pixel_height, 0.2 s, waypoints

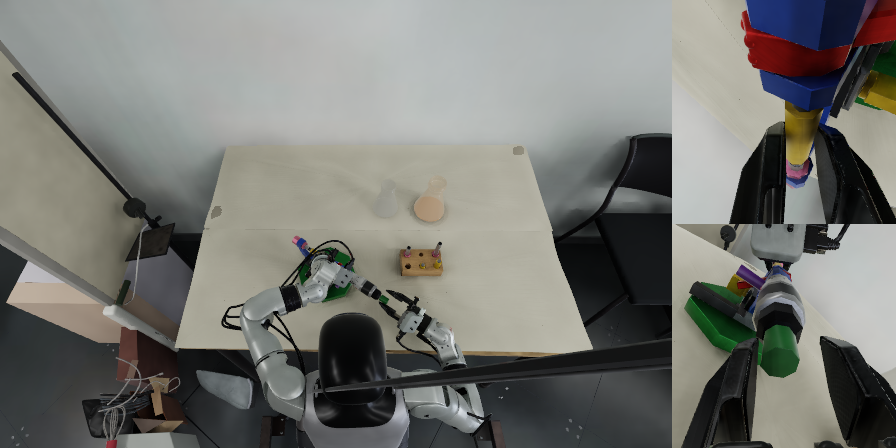R 112 949 353, -80 -3 59, 50 -58 65, 35. L -69 944 479, -14 76 63, -56 47 -69, 15. Camera 1053, -2 85 53, 100 3 0

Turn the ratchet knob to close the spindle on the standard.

R386299103571502448501 L321258108500500500485
